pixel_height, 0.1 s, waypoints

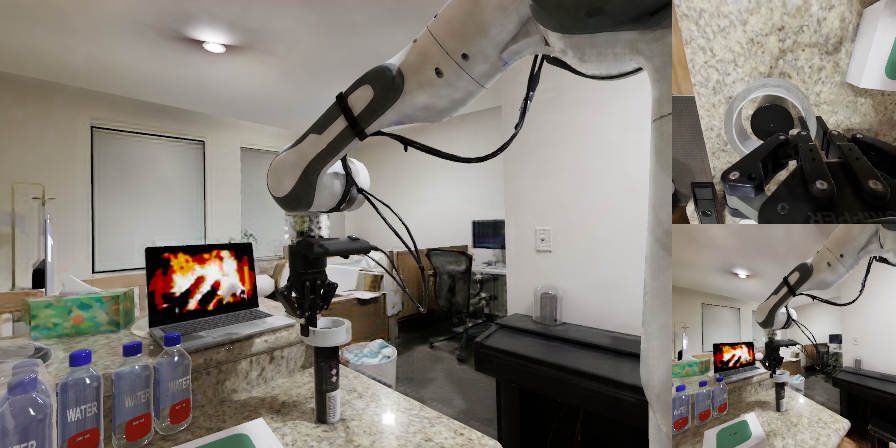R -56 190 631, 0 100 0, -78 0 -62, 14. Camera 377, 0 -2 100, 100 2 0

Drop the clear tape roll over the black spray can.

R309329186500501499547
